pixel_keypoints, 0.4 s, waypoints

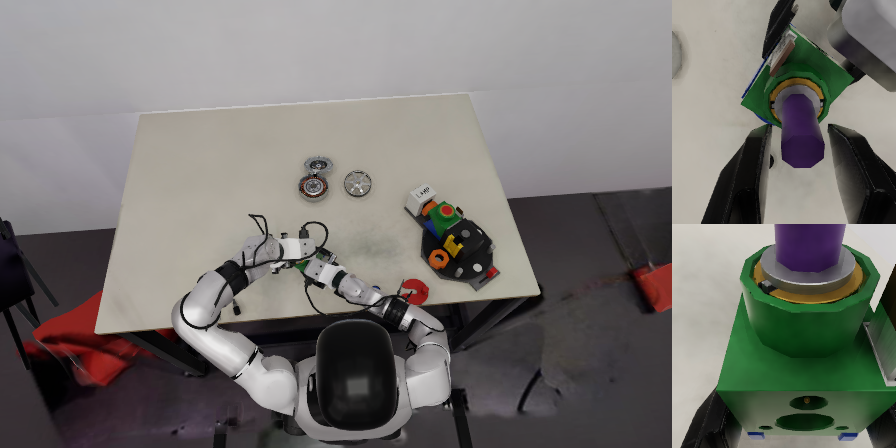R -73 95 1070, -74 -41 53, 50 -87 2, 63. L -108 78 976, 27 15 95, 9 98 -17, 32. Camera 1049, 0 -50 -87

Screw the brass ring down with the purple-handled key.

R506585500466570500480536500 L439542500458565501456529501
